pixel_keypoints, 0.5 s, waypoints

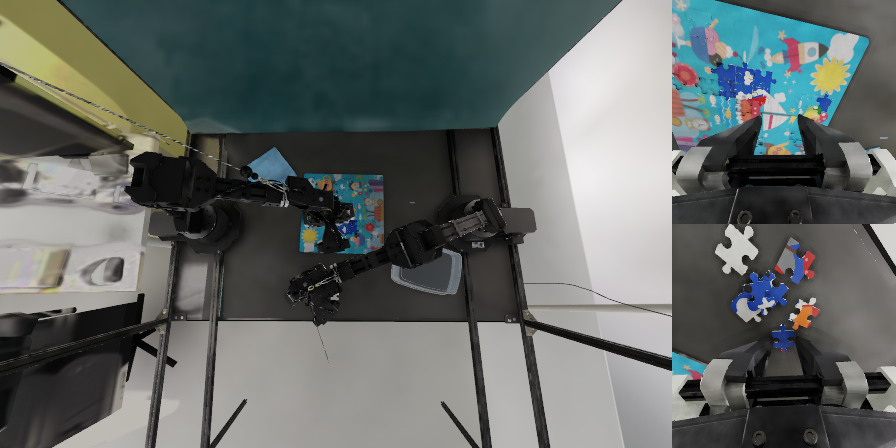R -91 202 772, 0 20 98, -76 64 -13, 25. L -22 -13 748, 0 20 98, -99 16 -3, 44. Camera 807, -2 -20 -98

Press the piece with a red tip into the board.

R478578454486573459477581463 L450481497452508491466482504
